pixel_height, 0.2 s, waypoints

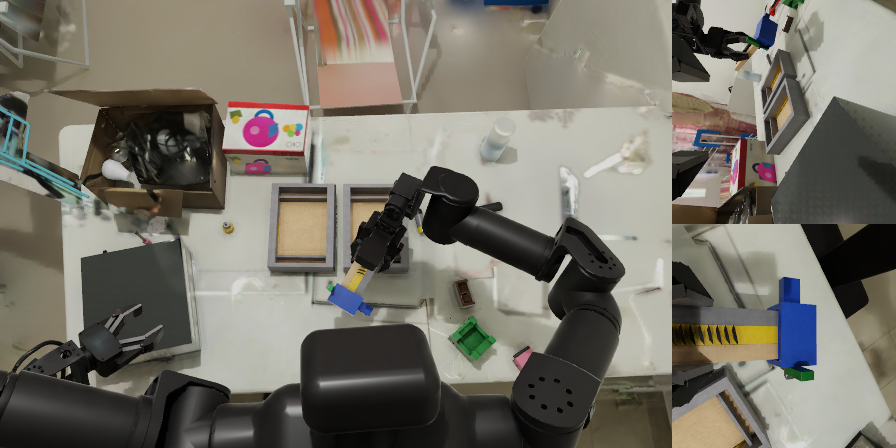R 54 1122 311, -27 92 -30, -86 -8 50, 50. L -377 1027 163, 63 49 61, -75 16 65, 59. Camera 1308, -1 94 33, 100 1 0

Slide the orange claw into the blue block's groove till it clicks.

R369259186500501500459 L122332266493475508501
